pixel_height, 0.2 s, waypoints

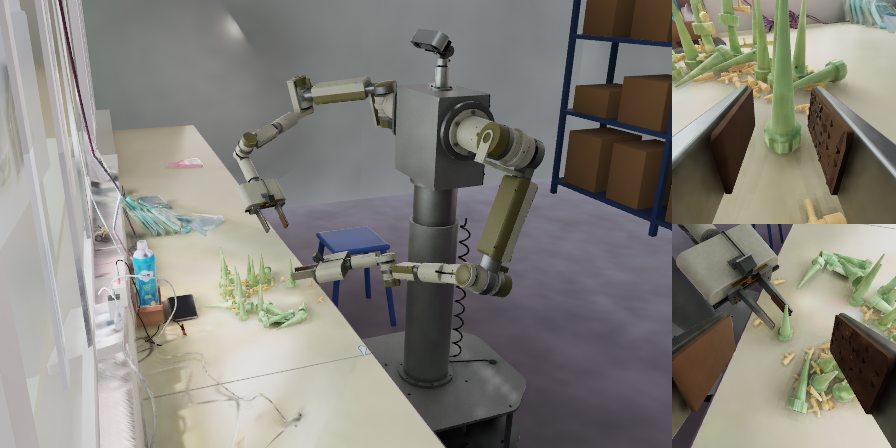R -195 708 1925, 44 64 -63, -82 -1 -58, 62. L -124 842 1843, -95 27 19, 20 2 98, 32. Camera 888, 0 34 94, 100 0 0

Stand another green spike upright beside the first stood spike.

R275226179500500500501 L301272058486501497499
